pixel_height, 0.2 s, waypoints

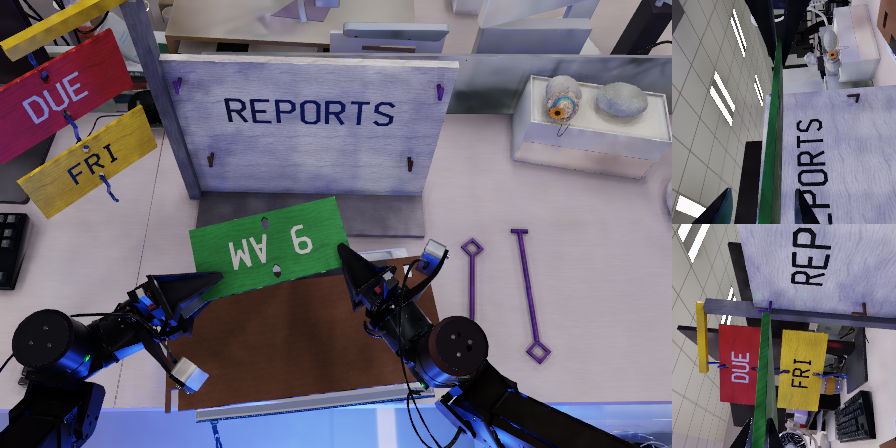R 27 640 324, -61 -10 79, 0 99 12, 5. L -132 642 283, 86 -7 50, 0 99 13, 31. Camera 899, 2 87 50, 100 -3 0

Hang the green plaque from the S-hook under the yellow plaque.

R344254259500500500495 L215283256500500501469
